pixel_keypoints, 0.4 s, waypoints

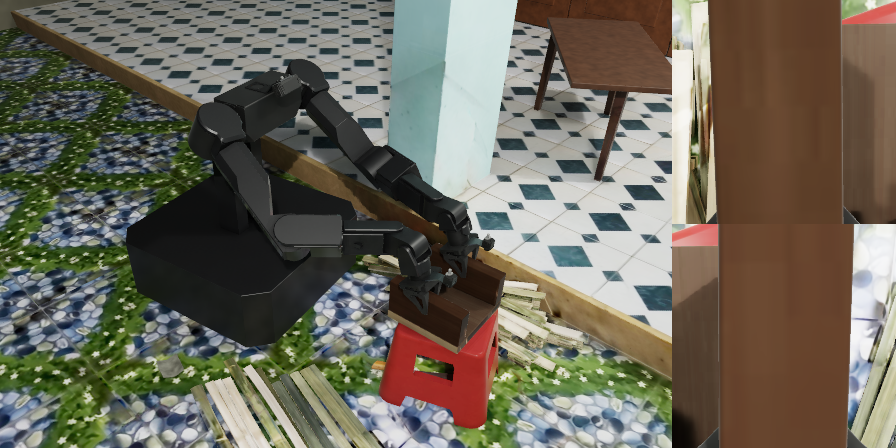R 236 211 1575, 28 90 33, -65 43 -62, 38. L 359 128 1694, 29 90 33, -65 44 -63, 37. Base. Camera 1412, 0 -83 -56

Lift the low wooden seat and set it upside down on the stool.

R583565500596624492591629507 L621515501630576508634571494 B500500500
